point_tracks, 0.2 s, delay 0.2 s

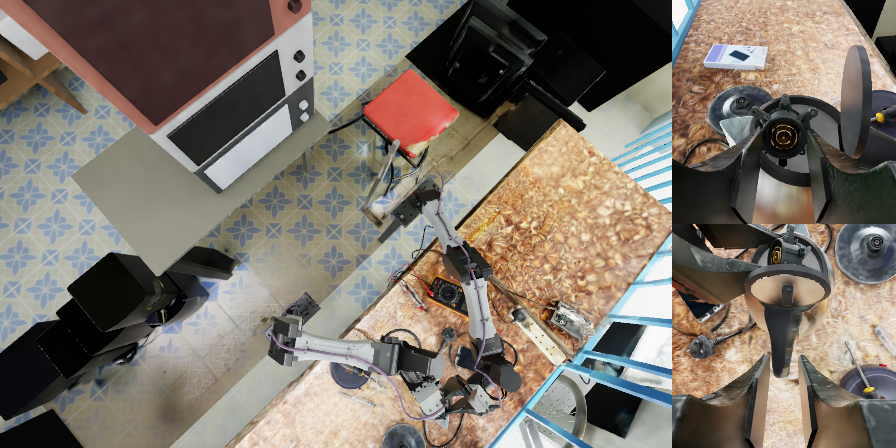R 240 442 960, 49 74 46, -82 57 -5, 23. L 319 532 995, -79 61 -10, -62 -78 13, 36. Camera 1271, 0 -18 -98
0: (404.4, 356.7, 0.905)
1: (427.4, 376.0, 0.961)
2: (415.0, 385.0, 0.959)
10: (475.5, 379.0, 1.008)
11: (438.7, 397.9, 0.999)
12: (451.3, 414.1, 0.992)

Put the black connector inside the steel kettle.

0: (404.4, 356.7, 0.905)
1: (427.4, 376.0, 0.961)
2: (414.9, 385.1, 0.959)
10: (476.4, 379.0, 1.000)
11: (443.3, 403.2, 0.989)
12: (447.9, 409.0, 0.986)
